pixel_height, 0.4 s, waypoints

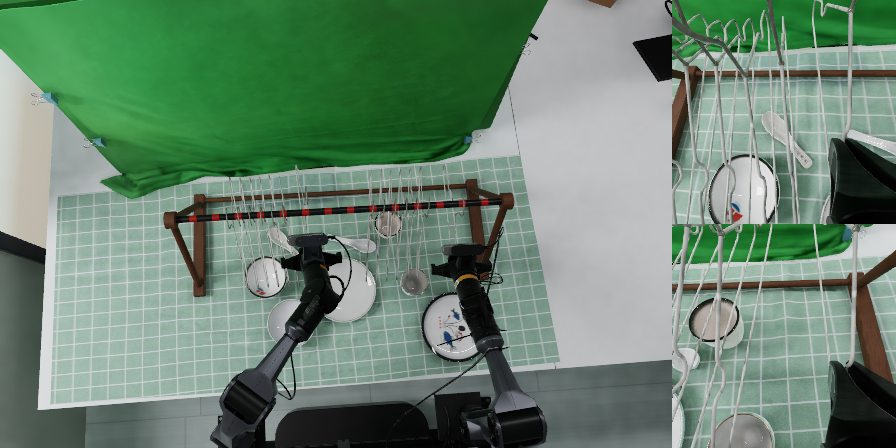R 299 1365 271, -4 71 70, 100 0 6, 5. L -71 1338 280, -18 74 65, 98 13 12, 2. Camera 1524, 0 97 24, 100 0 0

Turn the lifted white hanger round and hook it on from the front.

R457256179502501502510 L309256150499509517498
